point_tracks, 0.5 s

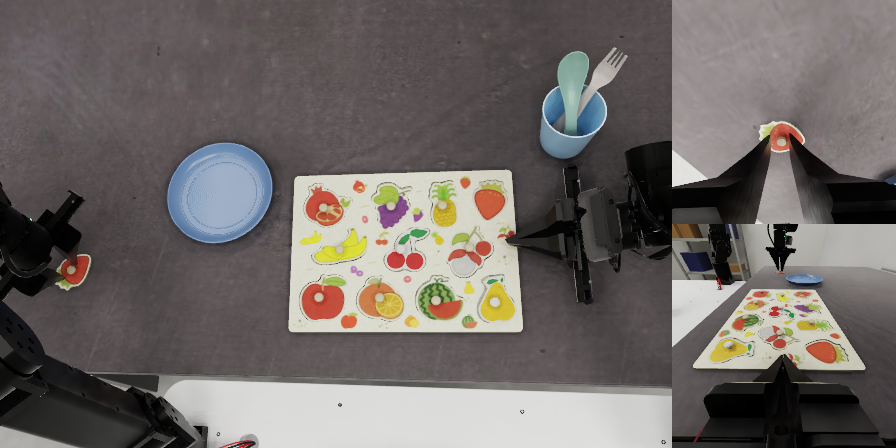R 228 22 848, -87 15 46, 2 -94 33, 0. L -368 59 907, 9 33 94, 56 -80 23, 22. Camera 842, -13 -33 -93
0: (617.2, 227.5, 0.793)
1: (516.6, 248.8, 0.845)
2: (515.5, 233.8, 0.851)
10: (16.5, 239.6, 0.794)
11: (74.4, 254.6, 0.911)
12: (54.0, 280.0, 0.902)

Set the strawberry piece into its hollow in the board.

0: (617.5, 229.4, 0.795)
1: (518.1, 250.9, 0.851)
2: (517.1, 236.1, 0.858)
10: (18.7, 241.6, 0.798)
11: (76.8, 256.1, 0.915)
12: (56.9, 280.8, 0.906)
